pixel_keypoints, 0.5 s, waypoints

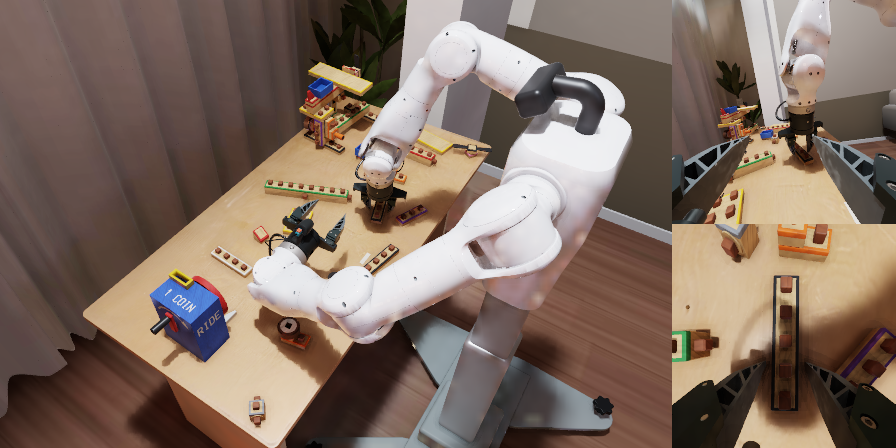R 127 -46 1481, 7 50 86, 97 18 -18, 48. L -18 -33 1277, 52 -66 55, 85 47 -24, 77. Camera 1036, 0 -70 -71

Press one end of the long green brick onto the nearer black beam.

R540427483532463482548466485 L467528500510495499476466501
